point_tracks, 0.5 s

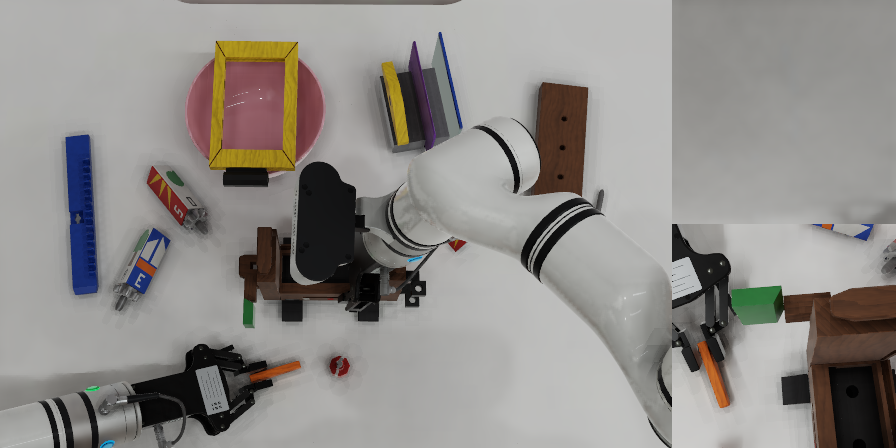R 14 47 924, -26 25 93, 0 -96 26, 52. L -83 159 925, 83 -13 55, -30 -92 24, 13. Camera 950, 0 -27 -96
0: (385.8, 242.7, 0.812)
1: (349.9, 304.0, 0.915)
2: (349.9, 236.0, 0.933)
10: (147.6, 404.9, 0.859)
11: (252.0, 362.3, 0.929)
12: (260.9, 392.9, 0.921)

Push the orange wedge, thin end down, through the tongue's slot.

0: (385.6, 242.8, 0.812)
1: (349.7, 284.0, 0.920)
2: (349.7, 255.7, 0.928)
10: (148.5, 403.8, 0.859)
11: (254.9, 368.0, 0.928)
12: (260.2, 386.5, 0.923)
